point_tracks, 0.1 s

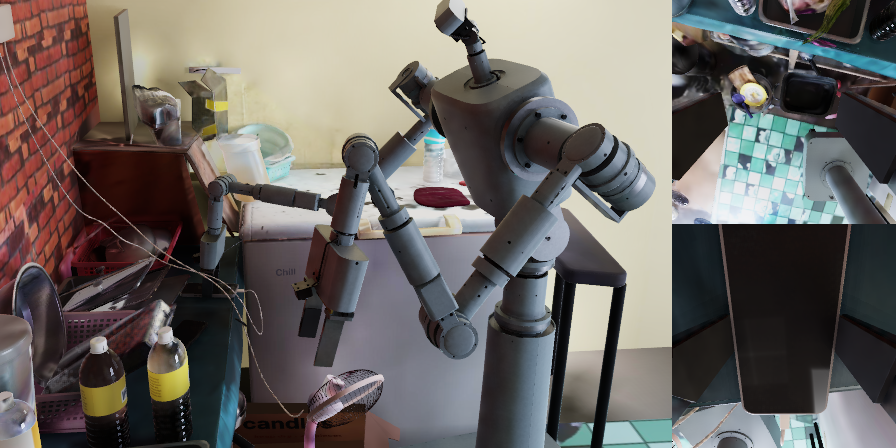R -372 186 2151, -12 93 35, 5 -34 94, 80. L -32 189 1151, -22 94 26, -29 -32 90, 88. Base. Head -29 49. Camera 930, 0 -94 -34
0: (212.8, 249.5, 2.109)
1: (206.7, 294.0, 2.104)
2: (214.0, 279.7, 2.198)
10: (332.9, 273.8, 1.119)
11: (307.2, 328.3, 1.199)
12: (325.5, 360.3, 1.102)
base: (0.000, 0.000, 0.000)
head: (-0.506, 0.854)

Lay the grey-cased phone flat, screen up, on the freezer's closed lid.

0: (213.6, 245.8, 2.108)
1: (208.0, 289.7, 2.108)
2: (214.7, 276.6, 2.193)
10: (332.9, 273.8, 1.119)
11: (307.2, 328.3, 1.199)
12: (325.4, 360.2, 1.102)
